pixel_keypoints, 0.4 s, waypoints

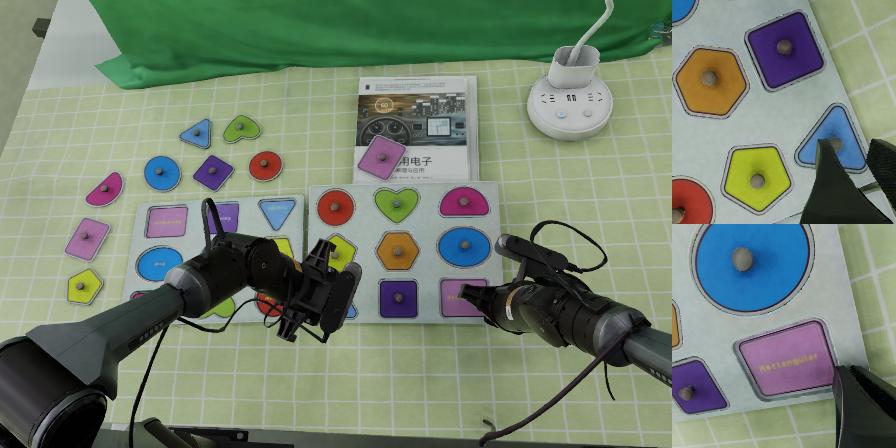R 236 127 812, -4 16 99, 93 36 -3, 5. L -7 114 814, 46 33 83, -40 91 -14, 31. Camera 837, -12 -41 -90

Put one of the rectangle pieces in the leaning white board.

R690623473654625477668632476 L345549473391593490390538496
